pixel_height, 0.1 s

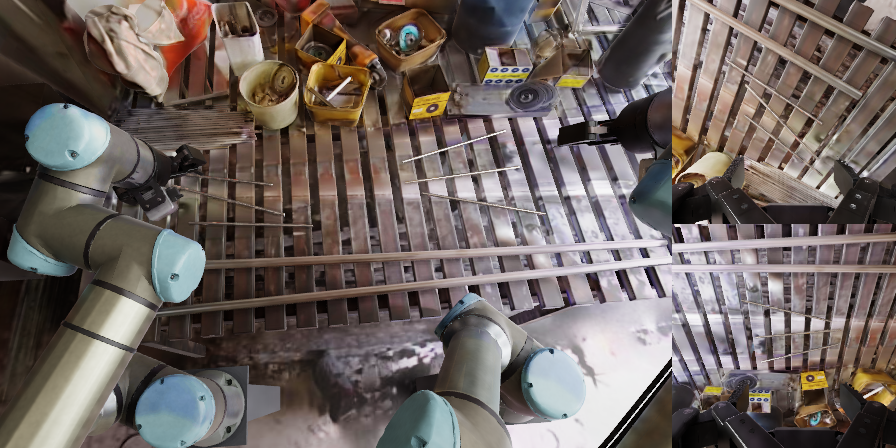R 417 555 389, -3 90 44, -100 -1 -6, 88. L -300 660 365, 2 94 33, -86 19 -48, 87. Camera 976, 0 92 39, 100 0 0

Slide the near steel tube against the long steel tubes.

L201194264492478492501
